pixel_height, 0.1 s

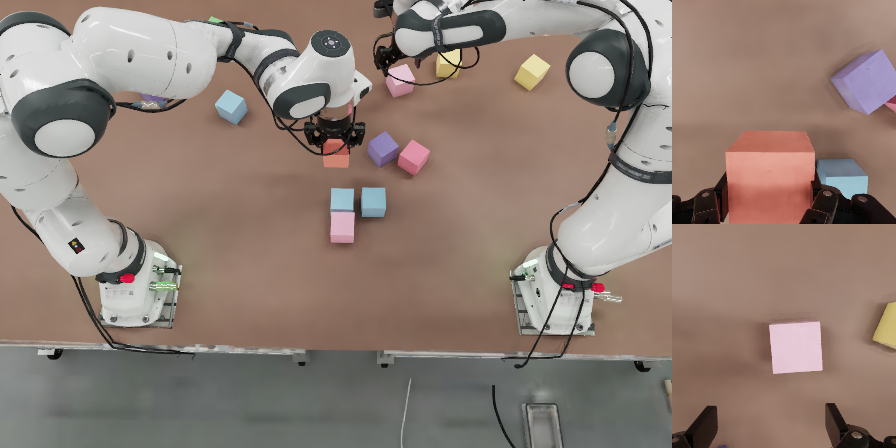R 170 1019 831, 0 100 2, 95 -1 31, 86. L -6 997 574, 2 100 -4, 100 -2 -3, 58. Camera 1156, -1 94 35, 100 1 0

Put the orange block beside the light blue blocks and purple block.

R404058131498493500501 L343157156504498502483
